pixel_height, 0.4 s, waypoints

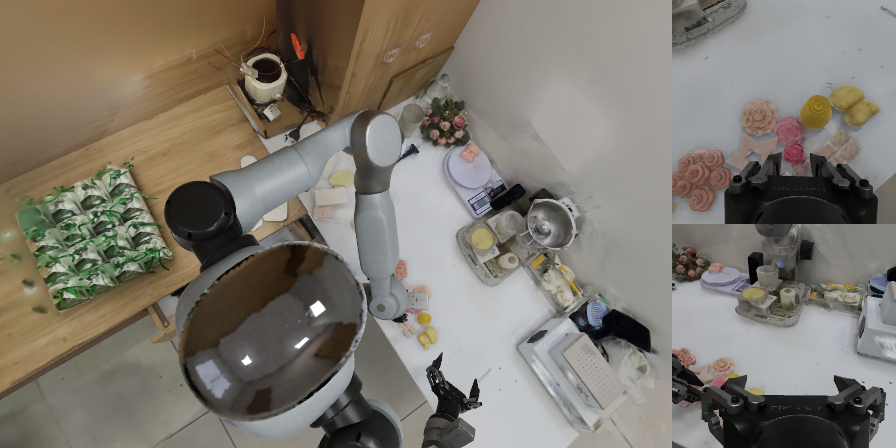R 453 1020 -83, 50 58 65, 80 -1 -60, 102. L 362 1152 64, 44 90 -4, -8 0 -100, 35. Camera 1174, 13 96 26, 99 -14 0

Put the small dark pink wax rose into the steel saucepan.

L406308012500501500465
